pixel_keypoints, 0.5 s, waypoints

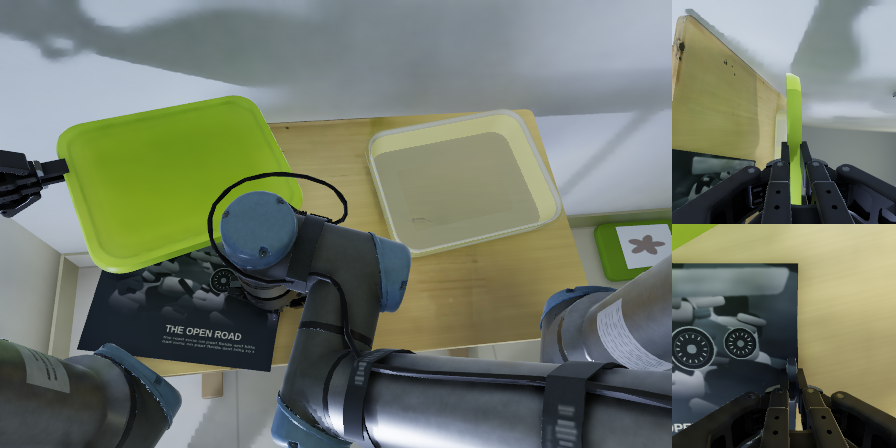R -93 124 745, -5 39 92, 99 12 0, 9. L -377 -72 644, 84 -29 45, 28 -48 -83, 11. Camera 753, 5 -40 -92

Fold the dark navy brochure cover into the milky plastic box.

R442571460441605466454607466 L130456500223414507227428493
